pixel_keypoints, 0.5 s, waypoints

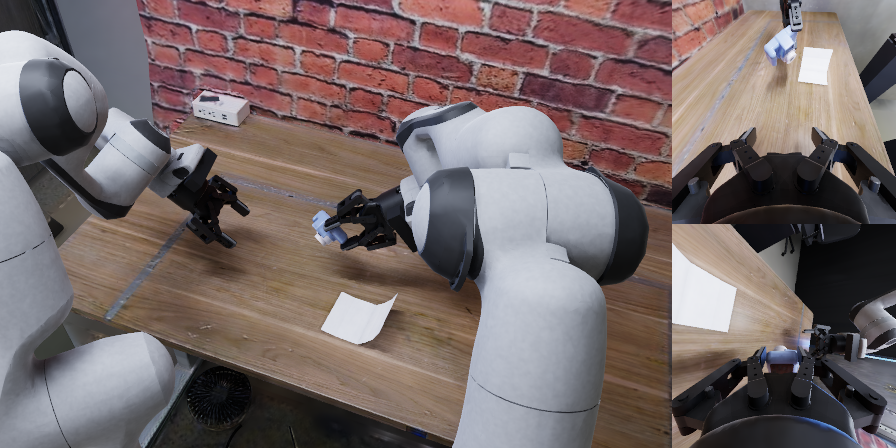R 7 19 1166, -83 38 41, -56 -64 -53, 49. L -198 8 1245, 70 59 41, -19 70 -68, 85. Camera 981, 0 -71 -70

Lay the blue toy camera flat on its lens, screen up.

R527470529488519530480520542 L360453510399533510413482508
